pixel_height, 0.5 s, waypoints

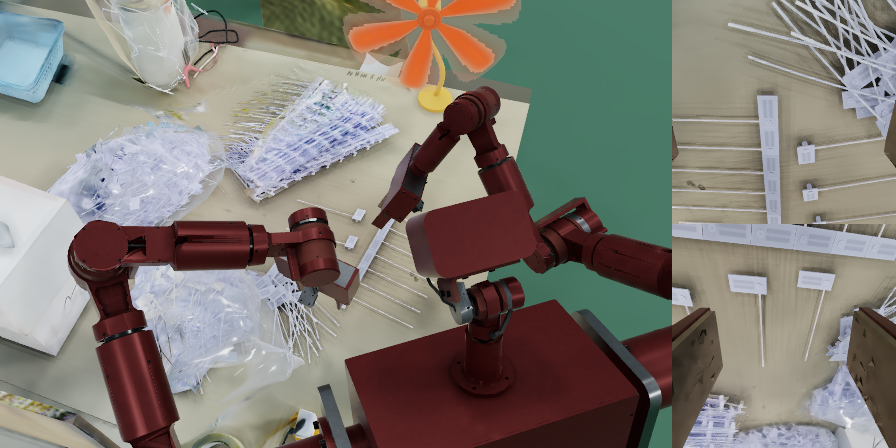R 93 1004 682, -41 91 -7, -28 -20 -94, 45. L -28 1015 510, 5 99 10, -89 0 46, 74. Camera 1161, 0 84 55, 100 0 0

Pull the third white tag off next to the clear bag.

done
